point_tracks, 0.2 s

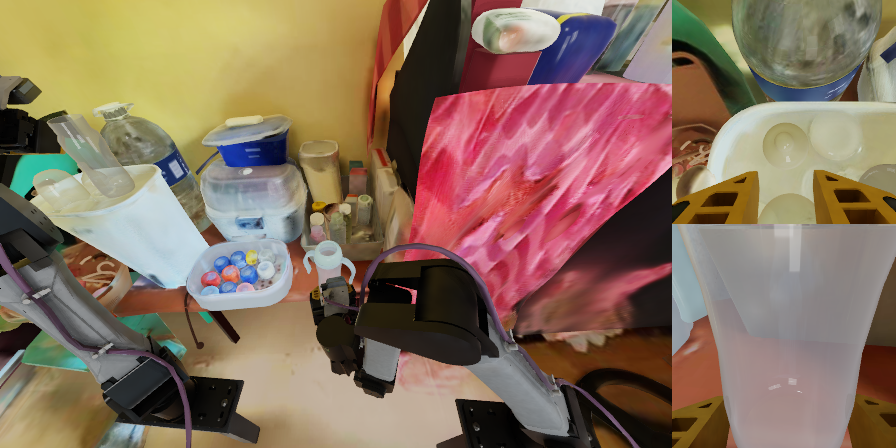R -12 163 606, -17 -59 79, 98 -15 10, 54. L -553 -147 463, -2 9 100, 100 -3 2, 23. Camera 558, -3 -73 -68
0: (339.6, 333.3, 0.511)
1: (316.6, 291.0, 0.602)
2: (345.4, 285.9, 0.610)
10: (-47.4, 113.7, 0.344)
11: (62.0, 147.6, 0.464)
12: (39.0, 148.2, 0.463)

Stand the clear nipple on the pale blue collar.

0: (339.5, 333.3, 0.511)
1: (318.2, 290.6, 0.603)
2: (343.7, 286.1, 0.609)
10: (-33.2, 120.0, 0.360)
11: (68.2, 155.5, 0.478)
12: (46.3, 156.9, 0.477)
